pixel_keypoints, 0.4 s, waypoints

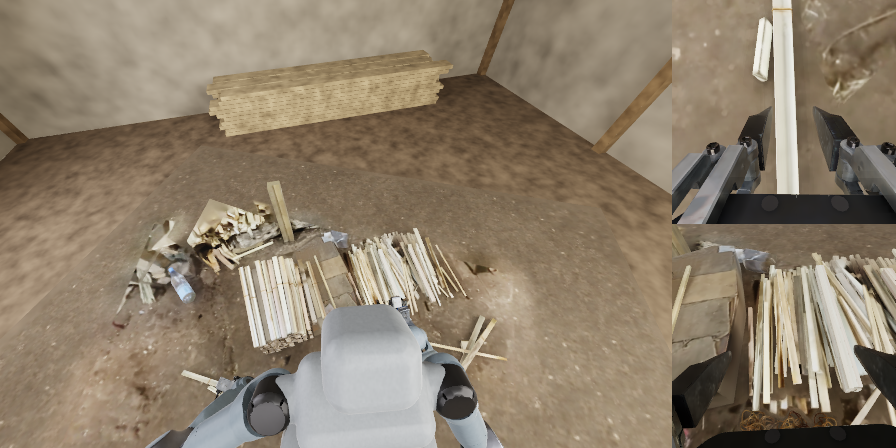R 254 369 1268, -16 -26 95, 98 -17 11, 101. L -497 767 1197, -47 43 77, 28 -75 60, 35. Camera 1472, -3 -63 -78

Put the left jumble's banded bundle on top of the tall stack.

L398746502396732504389756497
